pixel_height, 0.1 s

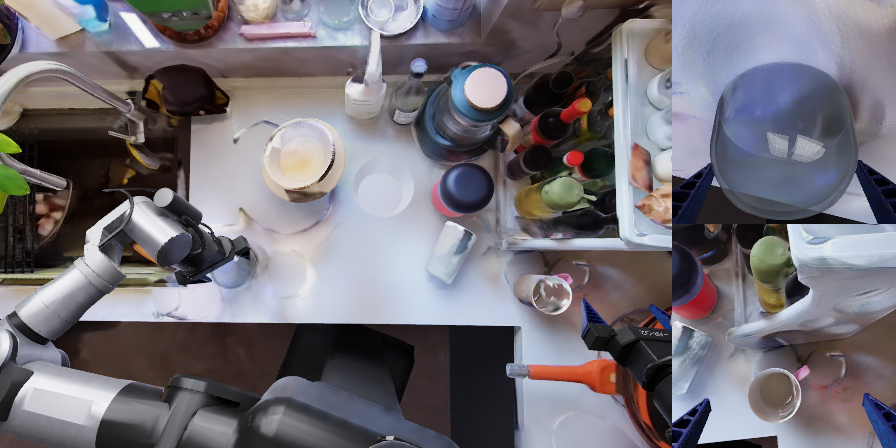R 421 639 -90, 5 82 57, 100 -1 -8, 103. L -291 886 -44, 13 96 -24, 87 1 49, 101. Camera 1149, -5 100 6, 100 5 0

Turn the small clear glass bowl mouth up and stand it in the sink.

L226268276500500500459
